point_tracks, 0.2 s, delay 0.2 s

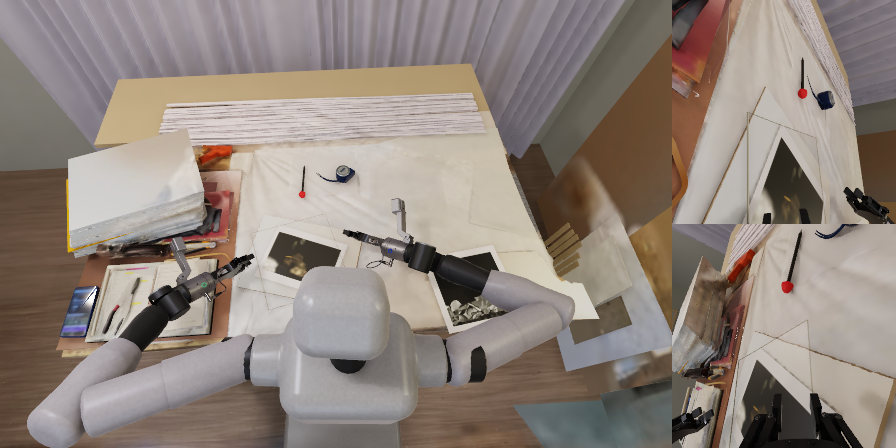R 44 32 1157, -75 -21 62, 57 27 78, 26. L -266 110 1112, 60 -33 73, 50 -56 -66, 27. Camera 1083, -1 -52 -86
0: (381.3, 243.3, 1.082)
1: (345.8, 232.2, 1.139)
2: (353.6, 235.9, 1.175)
10: (215.0, 277.6, 1.024)
11: (250.9, 256.6, 1.096)
12: (245.7, 264.1, 1.127)

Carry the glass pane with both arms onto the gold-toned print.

done
